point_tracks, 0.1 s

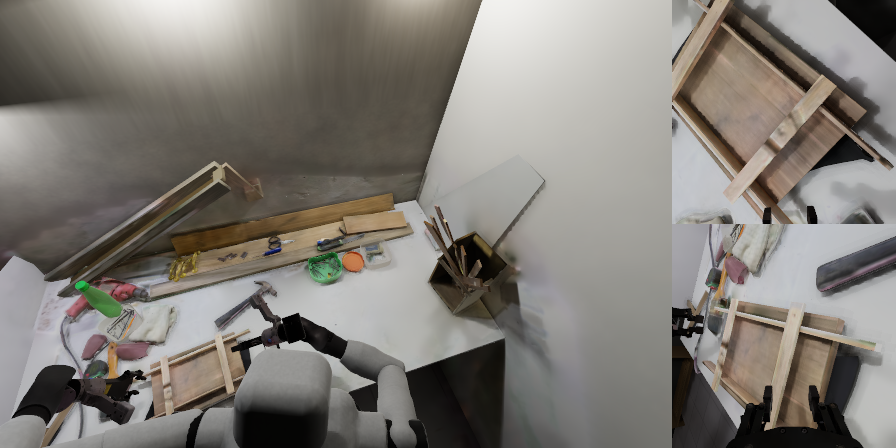R -335 428 1082, -80 40 44, 50 5 86, 37. L -645 523 1007, 26 39 88, -35 89 -29, 38. Camera 1232, 3 -62 -79
0: (264.0, 338.8, 1.028)
1: (233.4, 349.4, 1.057)
2: (246.1, 344.6, 1.106)
10: (103.0, 388.2, 0.901)
11: (132.3, 394.7, 0.999)
12: (141.9, 376.1, 1.016)

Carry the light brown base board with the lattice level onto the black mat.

0: (264.0, 338.8, 1.028)
1: (233.5, 349.3, 1.057)
2: (246.0, 344.6, 1.106)
10: (103.0, 387.7, 0.901)
11: (132.3, 394.0, 0.998)
12: (141.8, 375.7, 1.015)
